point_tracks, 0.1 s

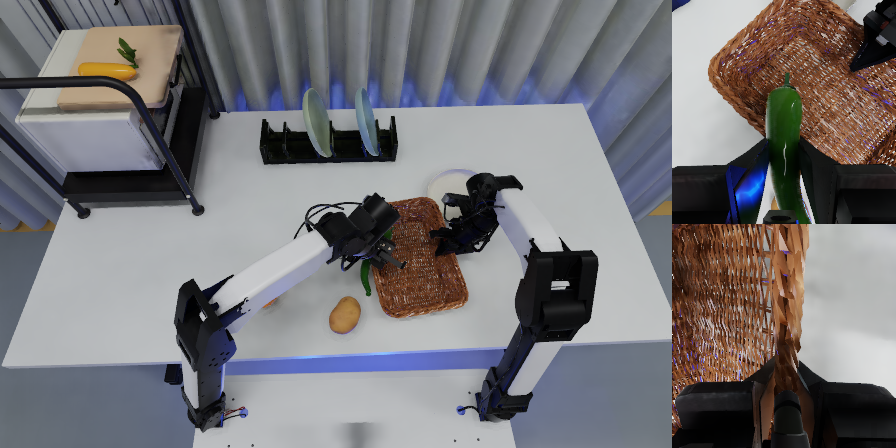R 248 70 958, -41 53 74, 90 9 43, 9. L 85 51 876, 31 12 94, 80 50 -32, 25. Camera 947, -2 -51 -86
0: (474.5, 226.8, 0.869)
1: (436.1, 253.3, 0.952)
2: (445.8, 254.1, 0.964)
10: (361.7, 243.8, 0.763)
11: (384.3, 253.1, 0.869)
12: (366.7, 242.2, 0.883)

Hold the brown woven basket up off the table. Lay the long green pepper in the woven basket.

0: (474.1, 226.4, 0.867)
1: (436.1, 253.0, 0.950)
2: (442.7, 253.6, 0.959)
10: (373.9, 238.1, 0.771)
11: (392.2, 247.7, 0.878)
12: (385.0, 242.3, 0.885)
